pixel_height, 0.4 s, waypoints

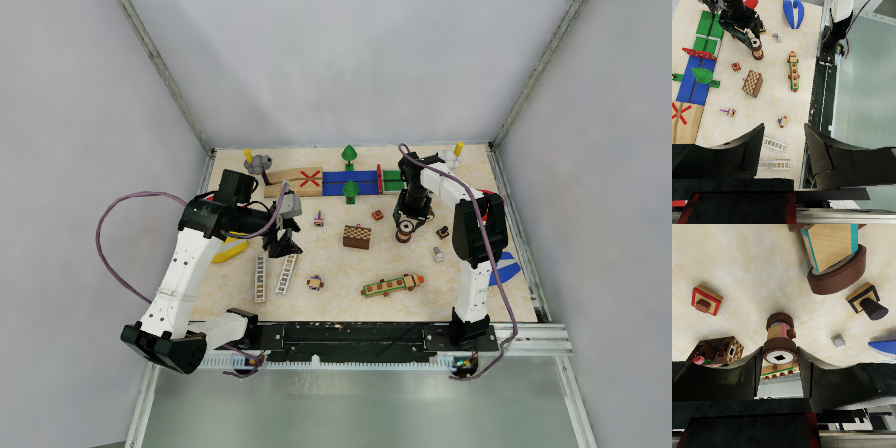R 199 901 497, 1 100 -1, 93 -1 -36, 51. L -119 680 340, 84 55 7, 15 -11 -98, 62. Camera 972, -3 87 49, 100 4 0

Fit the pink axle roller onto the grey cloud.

R409218119502499502459 L311230316520517494510
